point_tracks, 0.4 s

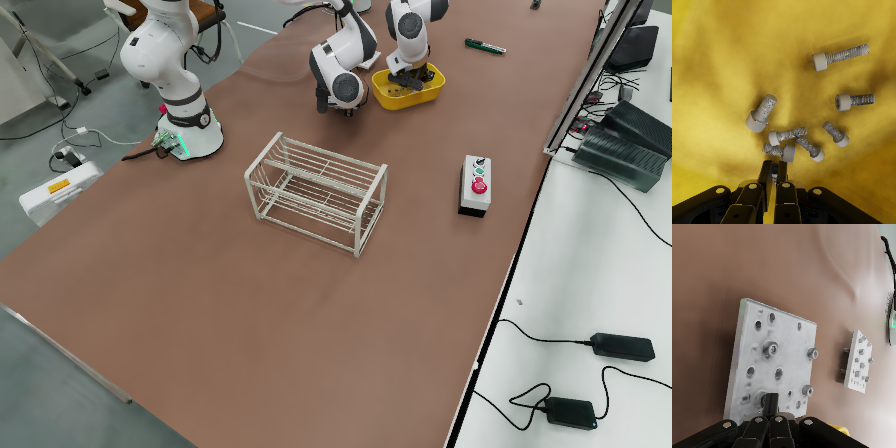R 47 -427 1313, 6 -24 97, 4 -97 -24, 0. L 302 -525 1427, 27 10 96, -88 -38 29, 9. Camera 869, -1 -59 -81
0: (349.1, 95.3, 1.196)
1: (349.8, 101.3, 1.315)
2: (350.1, 95.1, 1.310)
10: (415.6, 65.2, 1.312)
11: (414.3, 80.3, 1.431)
12: (421.6, 82.4, 1.423)

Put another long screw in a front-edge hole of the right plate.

0: (349.1, 95.2, 1.196)
1: (349.8, 101.3, 1.315)
2: (350.1, 95.0, 1.310)
10: (414.9, 56.7, 1.284)
11: (413.3, 74.1, 1.403)
12: (418.4, 75.8, 1.397)
